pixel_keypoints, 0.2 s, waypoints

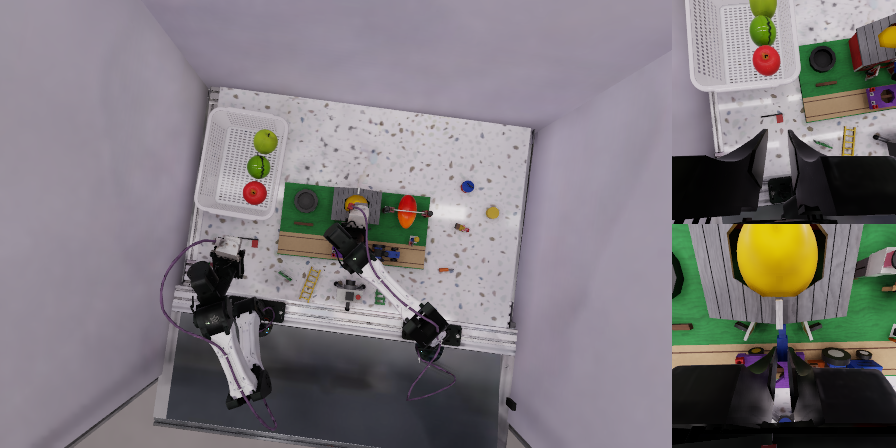R 61 35 1349, 9 -45 89, 99 10 -5, 11. L -284 77 1190, 19 -72 67, 97 25 -1, 27. Camera 1429, -1 -4 -100

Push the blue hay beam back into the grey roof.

R516542498514513497520514498 L387590500
